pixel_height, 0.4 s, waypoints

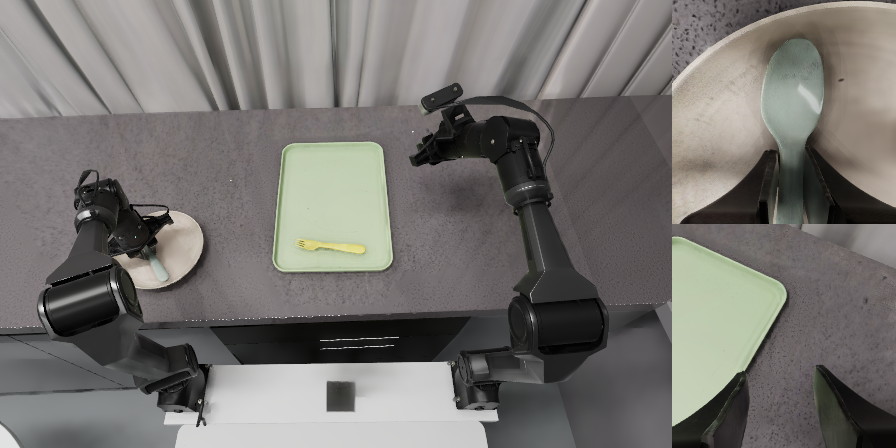R 176 577 553, -29 71 64, 87 -8 49, 36. L -425 781 427, -6 100 6, 78 1 62, 14. Camera 798, -1 84 54, 100 1 0

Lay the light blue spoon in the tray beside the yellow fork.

R431143221500500500501 L141246064511500503495
